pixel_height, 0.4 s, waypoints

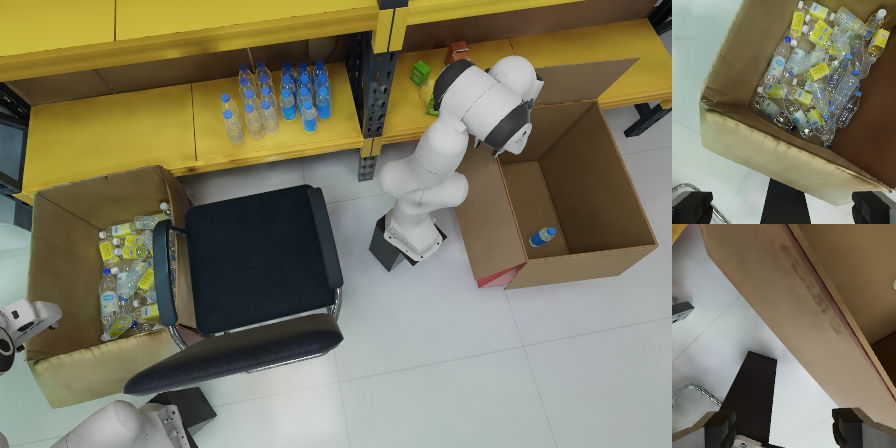R 530 1190 715, -20 92 -34, 88 2 -48, 56. L -781 1045 69, 0 100 -2, 78 1 62, 78. Camera 1734, 0 94 34, 100 0 0

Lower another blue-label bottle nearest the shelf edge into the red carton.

R449132603507473495504
